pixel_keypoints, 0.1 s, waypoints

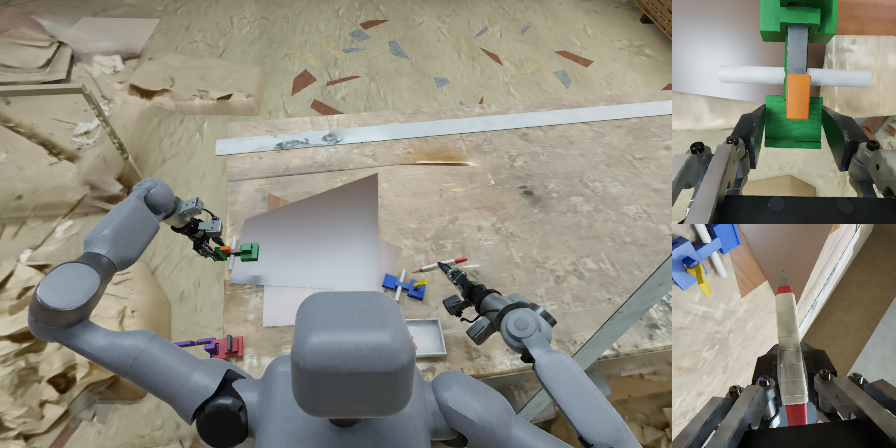R 296 119 1025, -34 -36 87, -62 -60 -50, 20. L -360 90 1164, 37 53 77, 5 81 -58, 46. Camera 1141, 2 -57 -82

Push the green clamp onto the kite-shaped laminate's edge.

R630595502602562492599558500 L349507505374540516375532493
